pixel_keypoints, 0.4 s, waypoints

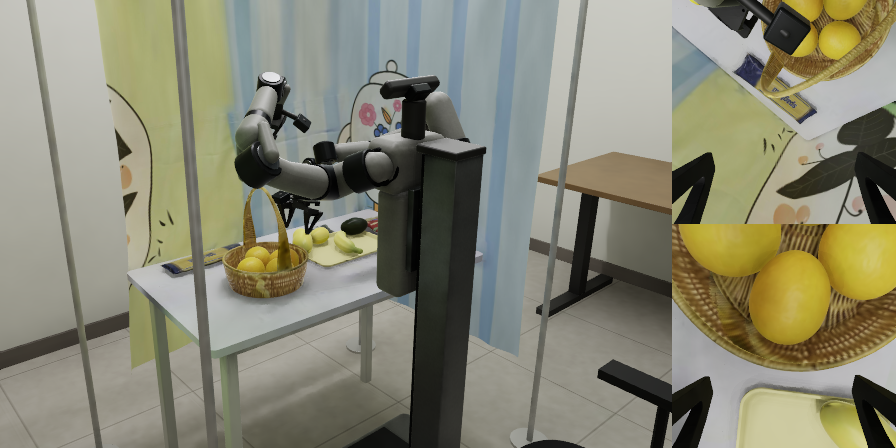R -118 10 1949, -16 98 15, -74 -22 64, 89. L -193 -221 1785, -21 80 56, -15 54 -83, 89. Camera 826, 0 -94 -34

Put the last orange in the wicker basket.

R478431508495492523463482515 L437323500
